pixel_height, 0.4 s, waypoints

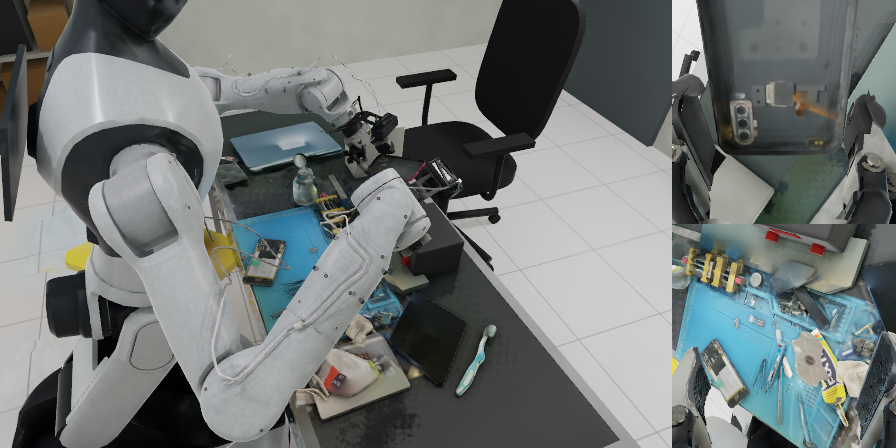R 123 639 731, 20 70 69, 57 49 -66, 90. L 116 784 1147, 62 76 -20, -59 28 -76, 76. Camera 909, 0 66 75, 100 0 0

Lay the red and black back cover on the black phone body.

R374202264513487535498 L361159161508530457489
